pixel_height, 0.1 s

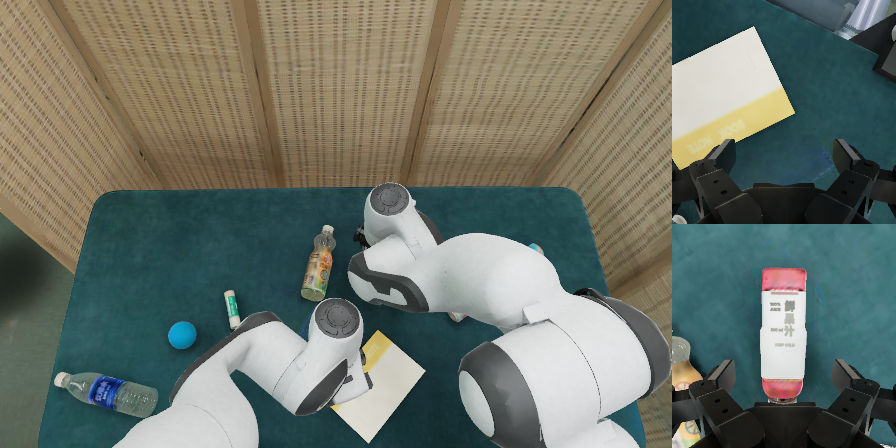R 106 1041 454, 5 99 11, 89 0 -46, 85. L -20 1020 165, -5 99 -11, -92 -9 -38, 85. Camera 1158, -1 89 46, 100 1 0

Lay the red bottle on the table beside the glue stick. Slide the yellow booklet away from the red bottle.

R383255102 L338386125498503497500
